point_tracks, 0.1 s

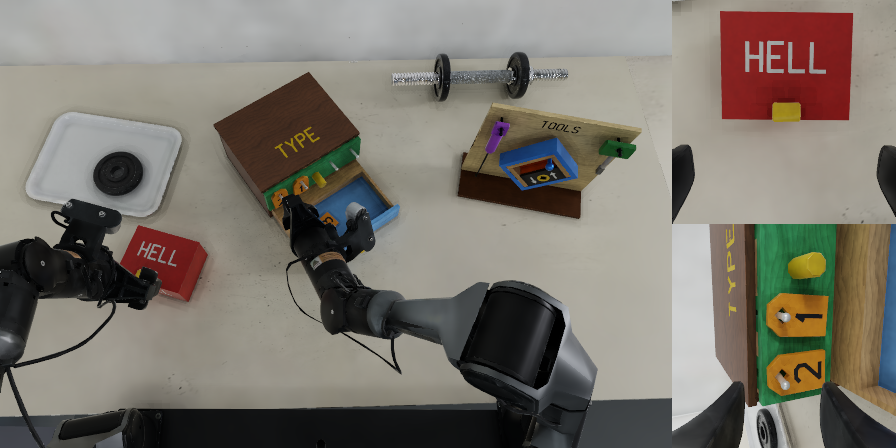R -66 -20 820, -38 -60 70, 23 67 71, 41. L -317 78 734, 6 14 99, 96 26 -10, 104. Camera 865, 1 -38 -92
0: (322.2, 259.4, 0.736)
1: (290.0, 198.5, 0.798)
2: (300.7, 224.0, 0.841)
10: (72.0, 273.8, 0.615)
11: (159.0, 288.2, 0.728)
12: (81.5, 265.8, 0.740)

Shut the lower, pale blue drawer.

0: (323.3, 259.9, 0.737)
1: (290.5, 198.9, 0.798)
2: (301.7, 224.6, 0.842)
10: (72.0, 273.7, 0.616)
11: (159.4, 288.3, 0.728)
12: (81.3, 265.8, 0.740)
